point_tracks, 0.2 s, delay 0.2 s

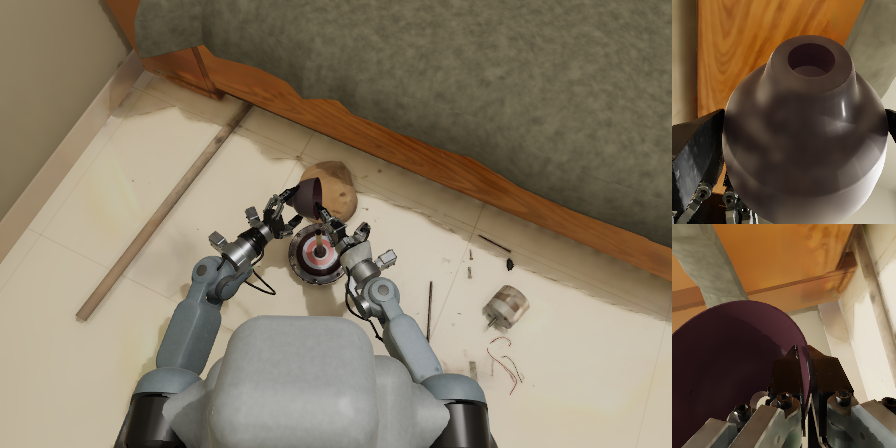R -48 -47 1259, -53 -76 39, -7 49 87, 6. L -86 -63 1219, 66 -62 42, -13 -64 -76, 91. Camera 1484, 0 -33 -94
0: (342.2, 241.2, 1.213)
1: (318.0, 203.3, 1.248)
2: (317.7, 208.6, 1.271)
10: (268.1, 228.8, 1.169)
11: (298.1, 183.8, 1.177)
12: (306.0, 213.4, 1.261)

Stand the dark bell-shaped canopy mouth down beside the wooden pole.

0: (342.2, 240.8, 1.212)
1: (318.1, 198.4, 1.227)
2: (317.1, 212.4, 1.288)
10: (268.0, 229.0, 1.170)
11: (299.0, 187.9, 1.189)
12: (304.9, 210.5, 1.253)
